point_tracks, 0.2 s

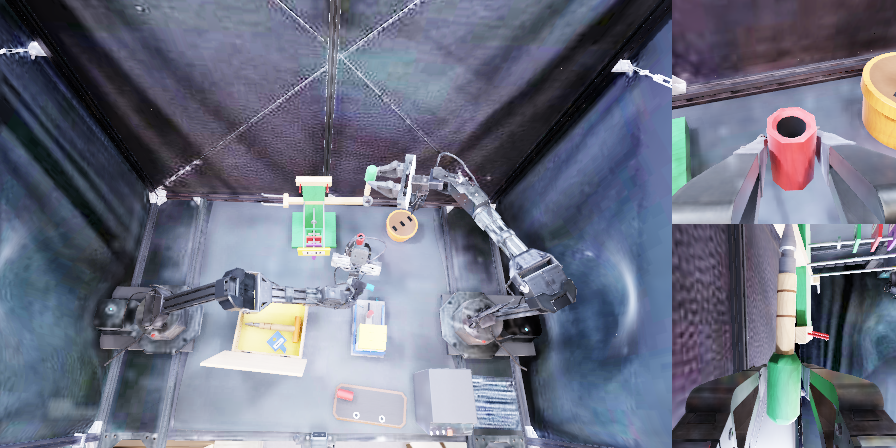R 101 -125 1045, -95 -11 29, -23 87 -44, 28. L 78 52 1231, 19 -77 62, 98 20 -6, 23. Camera 1229, 5 -42 -91
0: (417.7, 181.4, 1.010)
1: (374.7, 171.0, 1.056)
2: (371.3, 185.3, 1.034)
10: (354.3, 271.6, 1.158)
11: (367.0, 241.4, 1.230)
12: (353.7, 238.7, 1.233)

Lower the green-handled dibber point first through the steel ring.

0: (418.9, 185.5, 1.026)
1: (375.6, 178.9, 1.066)
2: (374.2, 184.8, 1.058)
10: (354.9, 262.9, 1.190)
11: (363.1, 233.4, 1.264)
12: (357.2, 232.2, 1.265)
